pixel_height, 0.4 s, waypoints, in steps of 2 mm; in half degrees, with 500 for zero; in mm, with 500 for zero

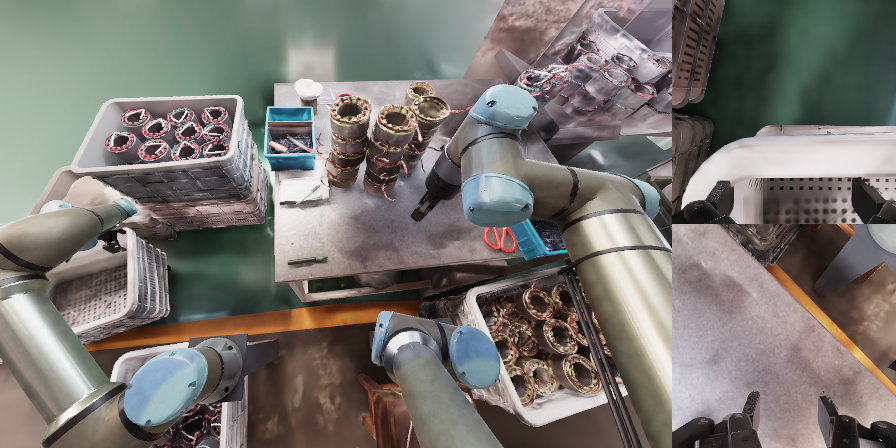R 253 512 287, 1 100 1, -65 1 -76, 48. L -939 1043 377, 0 100 0, 35 0 -94, 87. Camera 1496, 5 90 43, 100 -5 0

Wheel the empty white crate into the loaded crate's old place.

R421211492500500500501 L132240227500502498501
